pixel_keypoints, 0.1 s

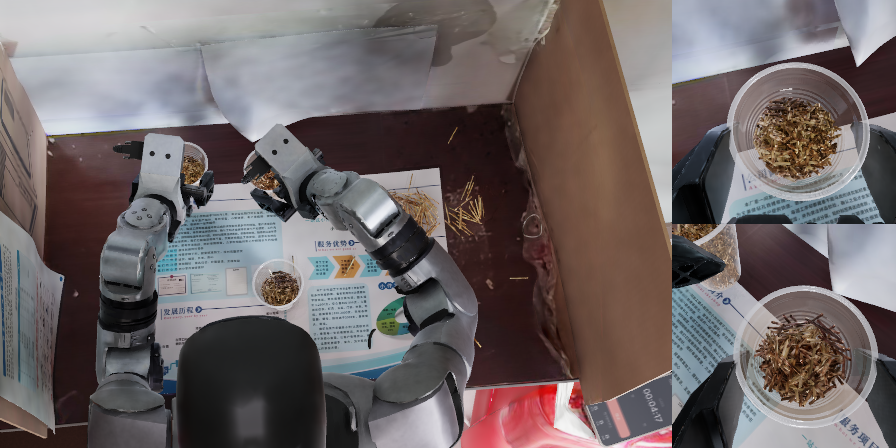R -83 -62 1182, -54 -19 82, 66 -70 27, 61. L -198 -68 1176, 16 -48 86, 98 19 -7, 62. Camera 1179, 0 -32 -95

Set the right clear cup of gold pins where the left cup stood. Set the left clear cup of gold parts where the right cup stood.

R458448502396452504432399500 L299488495350425497299416494
